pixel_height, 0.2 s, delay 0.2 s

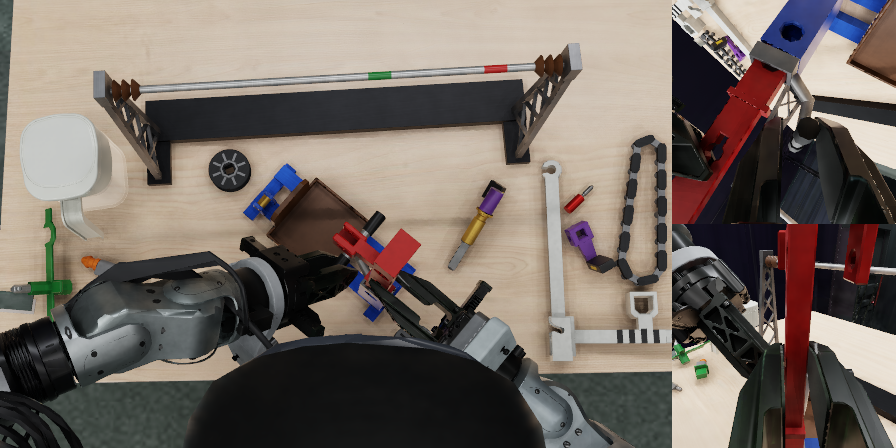R 43 646 71, -77 -10 64, 64 1 77, 11. L 3 687 88, 68 66 31, -70 47 54, 17. Camera 821, 0 98 18, 100 0 0

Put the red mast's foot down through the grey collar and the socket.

R385282164500499500489 L339268134500500500499
